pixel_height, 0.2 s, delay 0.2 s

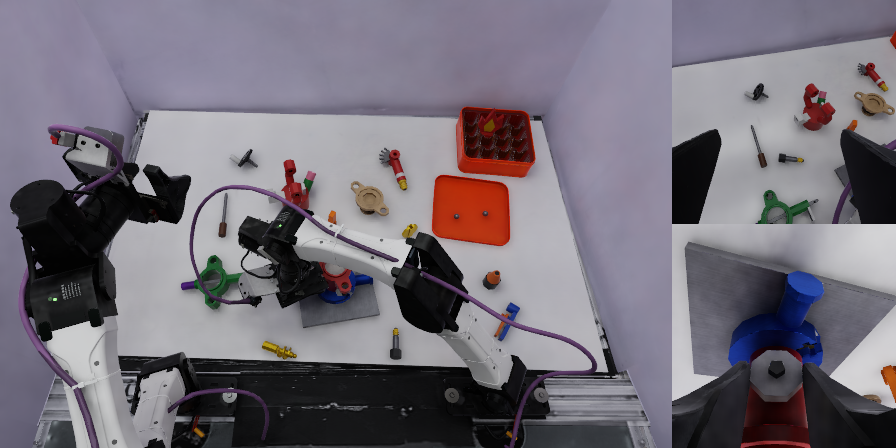R -43 892 387, 1 100 2, -43 -1 90, 36. L -273 565 425, 29 13 95, 96 -8 -28, 87. Camera 965, 0 86 51, 100 0 0

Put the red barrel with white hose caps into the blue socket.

R312276073499534502464 L157174401500500500500
